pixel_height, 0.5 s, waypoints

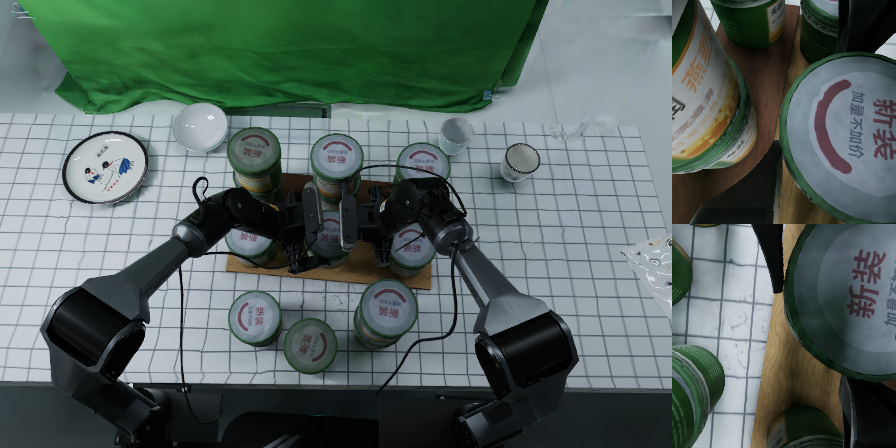R 65 819 307, -34 94 6, -7 -9 99, 0. L -14 821 303, 64 76 7, 9 1 -100, 95. Camera 938, 2 93 38, 100 -2 0

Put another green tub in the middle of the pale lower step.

R356242089500500505500 L325242091502501497459
